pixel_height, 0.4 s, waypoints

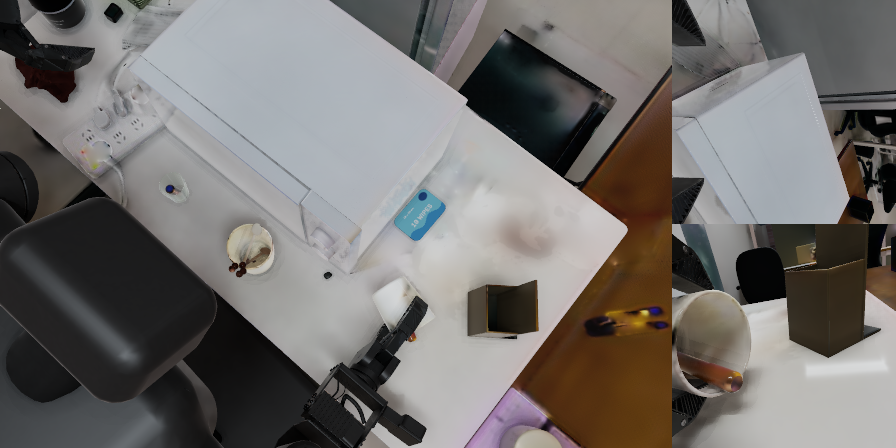R 129 1068 132, 54 40 74, -37 90 -21, 78. L -347 776 509, 76 60 26, 33 -2 -94, 108. Camera 1124, 0 97 26, 100 0 0

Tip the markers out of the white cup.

R412308058513509516489
